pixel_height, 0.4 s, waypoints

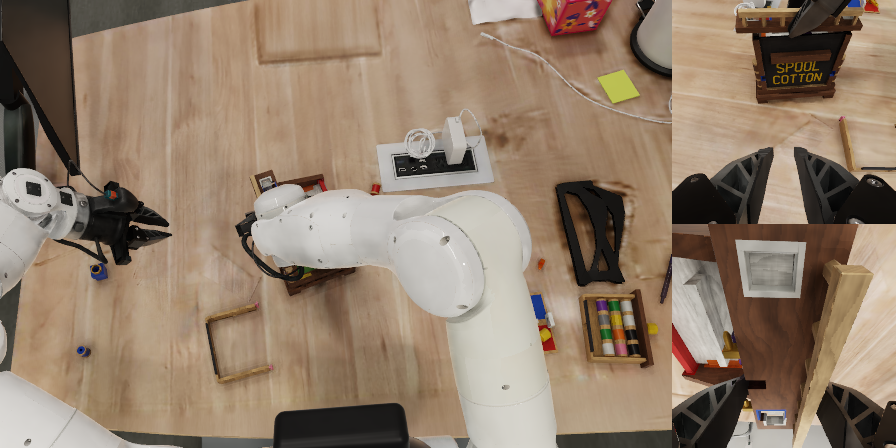R -124 984 467, -18 85 49, -93 1 -36, 44. L -319 978 422, 62 76 17, 27 0 -96, 17. Camera 1169, -1 91 40, 100 1 0

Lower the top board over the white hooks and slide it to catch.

R274210174497499499456 L162230190500500500501
